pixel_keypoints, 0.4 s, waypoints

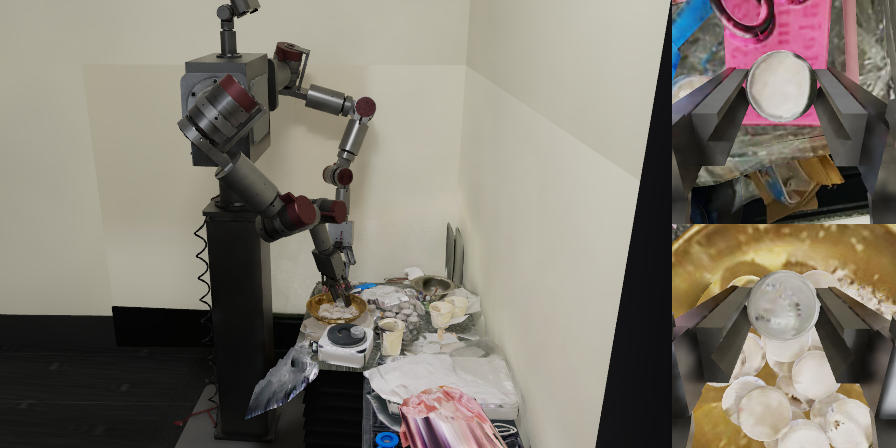R 19 237 1991, 25 79 55, 71 23 -66, 35. L 9 187 2188, -5 99 14, -97 -8 21, 37. Camera 955, 0 -94 -34

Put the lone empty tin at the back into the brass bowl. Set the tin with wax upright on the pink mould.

R496571501498609504514620497 L503532501493581501512585500
